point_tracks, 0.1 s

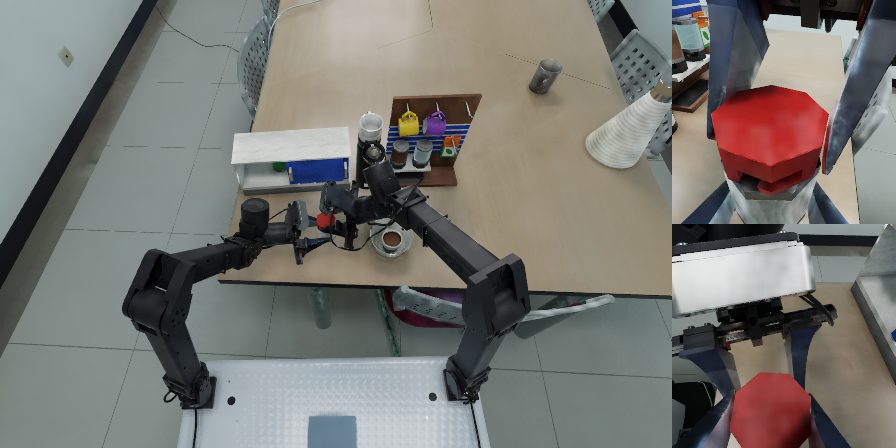R -23 -8 869, -80 21 57, 12 -87 48, 44. L -29 19 913, 96 -6 27, 19 85 -49, 44. Camera 921, -2 -50 -87
0: (368.6, 209.4, 0.800)
1: (324.9, 232.4, 0.853)
2: (328.4, 209.7, 0.884)
10: (277.3, 234.3, 0.881)
11: (326.8, 242.3, 0.897)
12: (322.6, 220.7, 0.928)

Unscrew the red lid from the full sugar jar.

0: (368.7, 206.8, 0.805)
1: (326.7, 232.8, 0.854)
2: (326.7, 214.0, 0.880)
10: (277.2, 231.1, 0.886)
11: (325.3, 242.6, 0.898)
12: (324.5, 224.6, 0.923)
